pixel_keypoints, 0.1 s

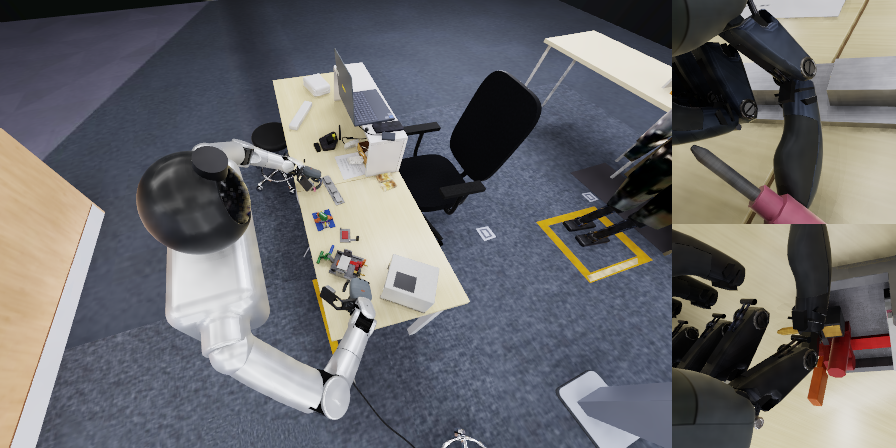R 30 285 1025, -34 51 79, 6 -83 56, 38, tips 22 90 51, 6 152 133, -22 87 78, -43 102 82, -63 120 75. L -114 -185 1389, 9 79 61, -97 21 -13, 9, tips 20 -60 64, 13 -123 130, -18 -101 59, -38 -117 63, -56 -130 67. Camera 1081, 0 -56 -83

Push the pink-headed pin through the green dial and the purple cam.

R520593500507620497508595503t500500500i500500500l500500500 L476420502477451499479451497
